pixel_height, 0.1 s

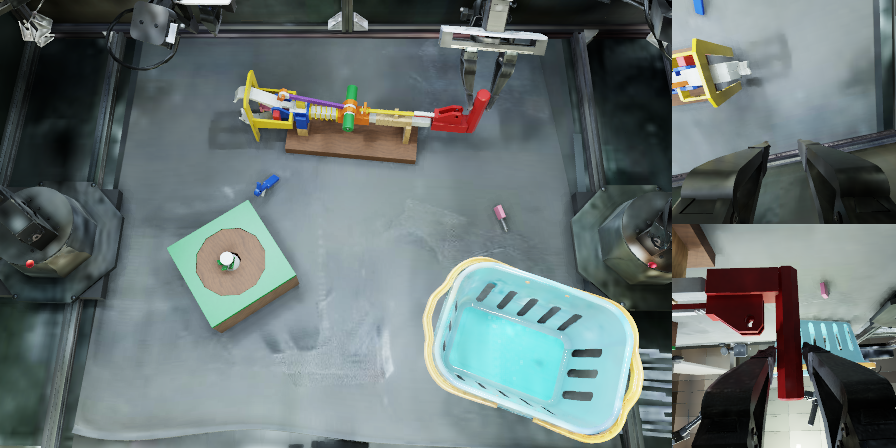R 209 729 441, -9 73 -68, 99 0 -12, 19. L -214 687 551, 1 100 0, -97 1 26, 24. Camera 862, -2 95 32, 100 2 0

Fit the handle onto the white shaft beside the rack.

R475103134500500500481 L204029175500500500498
